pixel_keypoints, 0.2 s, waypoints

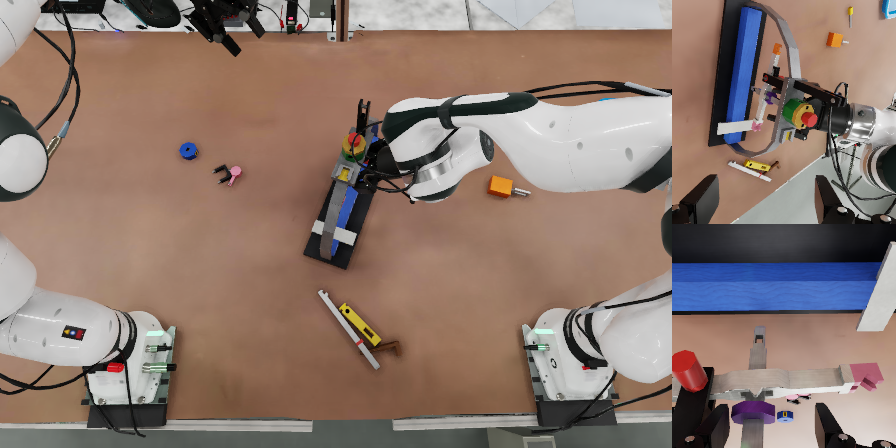R 39 -130 981, -66 4 75, -33 88 -34, 63. L -168 -348 768, 59 63 51, 75 -19 -63, 70. Camera 1046, 0 -36 -93

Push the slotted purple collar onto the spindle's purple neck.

R565402481532390484520436482 L366146500429211498398247502
